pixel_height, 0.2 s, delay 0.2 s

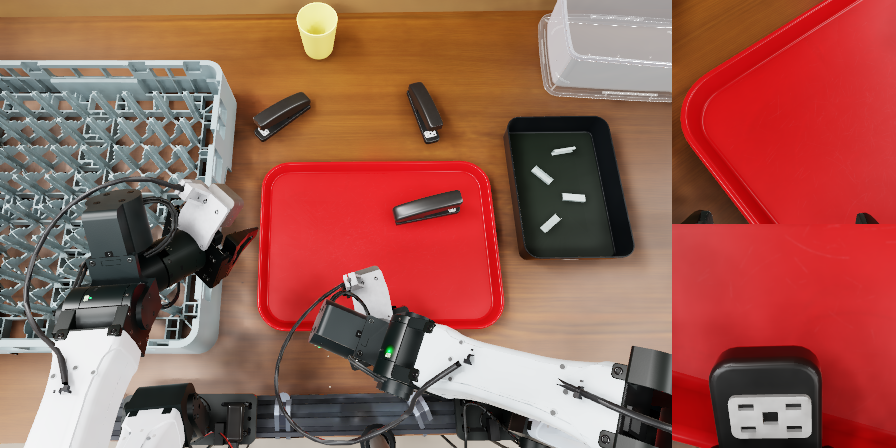R 56 748 67, -6 97 25, 96 -1 28, 29. L -141 628 202, 55 60 58, 75 -5 -66, 46. Camera 785, 0 95 31, 100 0 0

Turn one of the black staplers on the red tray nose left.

R370318082501496503471 L248226146500520496499
